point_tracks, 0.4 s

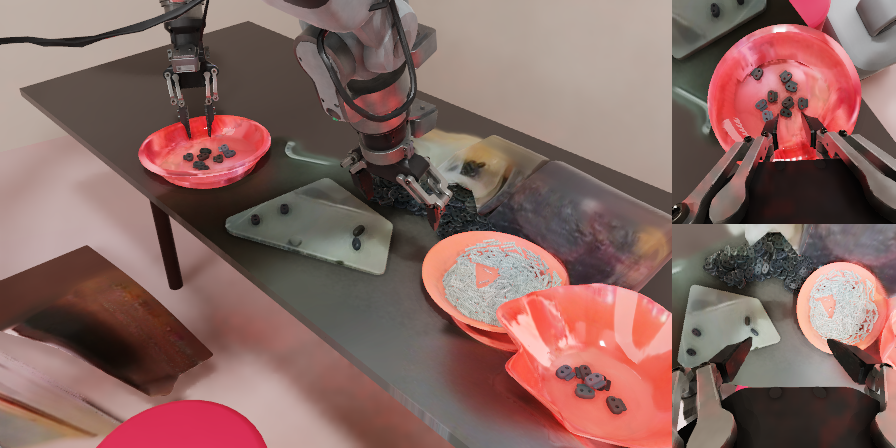R 84 -13 783, 22 59 78, 77 39 -51, 100. L -240 -160 1081, 7 95 30, -98 12 -16, 29. Camera 573, 0 -80 -61
0: (387.5, 149.1, 0.689)
1: (364.4, 196.3, 0.813)
2: (442.0, 232.3, 0.752)
10: (190.1, 62.7, 1.045)
11: (185.3, 134.5, 1.077)
12: (213.7, 131.8, 1.085)

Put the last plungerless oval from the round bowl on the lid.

0: (387.3, 149.1, 0.689)
1: (364.2, 196.3, 0.813)
2: (442.2, 232.3, 0.752)
10: (201.6, 64.0, 1.049)
11: (190.5, 133.7, 1.086)
12: (218.2, 134.8, 1.082)
